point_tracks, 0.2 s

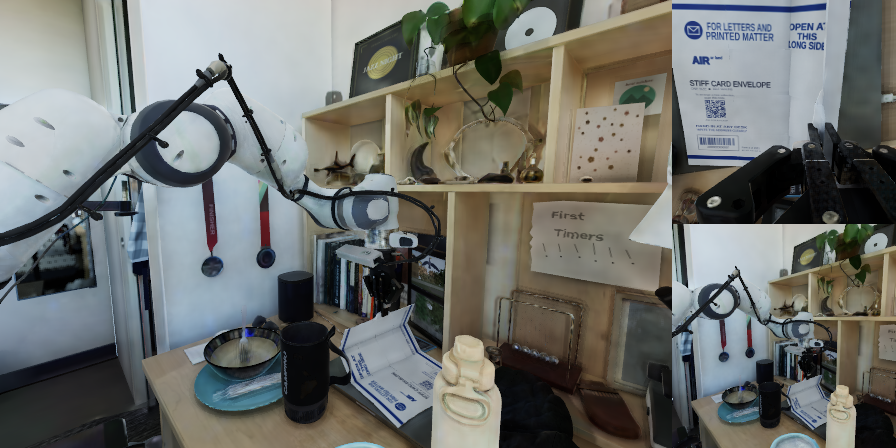R 122 224 778, 4 99 12, -55 -8 83, 9. Camera 484, -1 -99 -12
0: (382.1, 265.4, 0.764)
1: (387.0, 312.6, 0.766)
2: (379.4, 309.1, 0.790)

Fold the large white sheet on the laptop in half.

0: (384.1, 265.0, 0.735)
1: (386.0, 313.5, 0.742)
2: (380.6, 310.7, 0.758)
